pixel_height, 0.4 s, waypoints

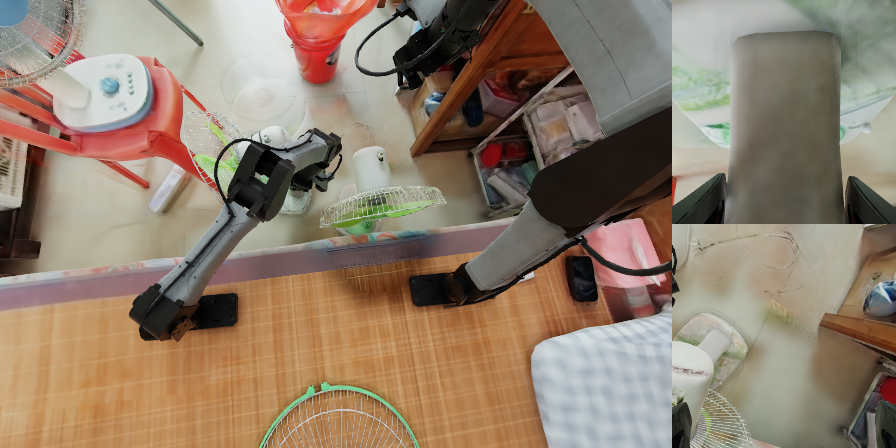R 187 366 393, 0 95 31, 80 -18 56, 92. L -111 770 322, -51 86 1, -12 -6 -99, 59. Camera 901, 5 98 21, 100 -5 0

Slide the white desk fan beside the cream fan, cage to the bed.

R421069534500500500501 L297186127499476493459
